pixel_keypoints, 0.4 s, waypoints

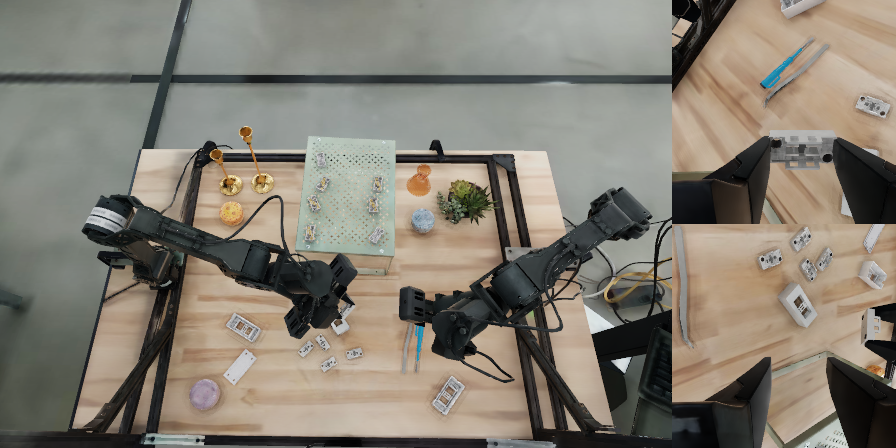R 152 183 813, -57 28 77, -82 -30 -49, 31. L 16 177 857, 69 44 58, -63 75 18, 36. Camera 1022, -1 -42 -91

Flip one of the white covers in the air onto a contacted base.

R622613521575621509561620501 L468580521514617490519606495
